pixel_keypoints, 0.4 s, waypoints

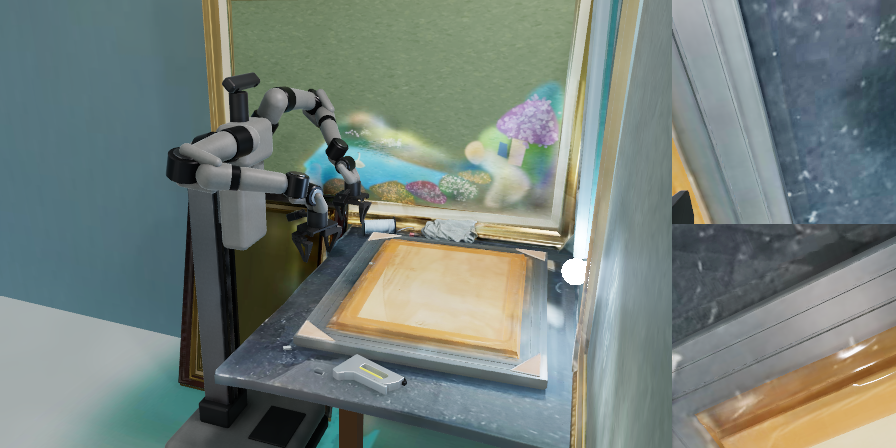R -54 83 1677, -2 92 40, 70 -27 66, 89. L 55 -19 2063, -1 95 33, -89 -16 44, 74. Camera 847, 0 -94 -34

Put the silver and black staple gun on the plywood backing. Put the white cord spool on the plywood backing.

R487504464468565486507557455 L522438524512481529534490519
